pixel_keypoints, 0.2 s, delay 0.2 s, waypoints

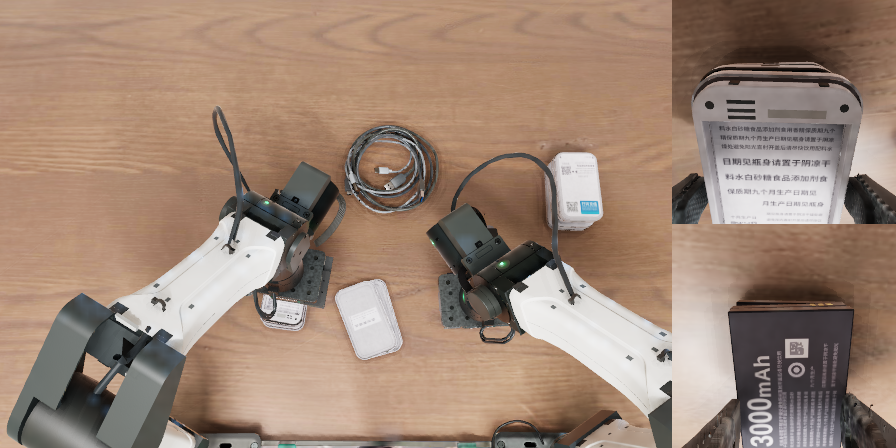R 184 111 870, 2 22 98, 100 -5 -1, 47. L -68 85 866, 2 32 95, 98 17 -7, 60. Camera 890, -2 -33 -95

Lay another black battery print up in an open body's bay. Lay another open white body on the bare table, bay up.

R647596490609613491650610491 L441547484475591486425578485
